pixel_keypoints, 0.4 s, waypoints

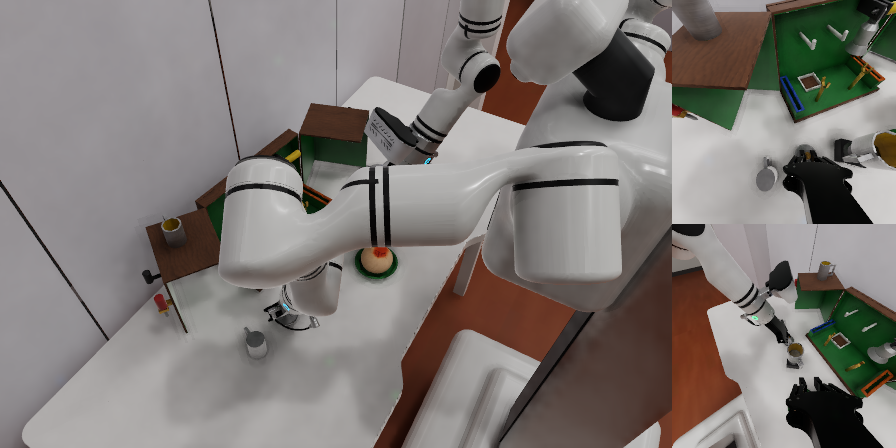R 48 2 931, -49 73 47, -45 -68 59, 21. L -93 157 951, -22 29 93, 87 -37 32, 14. Camera 849, 0 -66 -76

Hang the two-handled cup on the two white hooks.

R534456463513545479503525476 L461611489463618493439635487
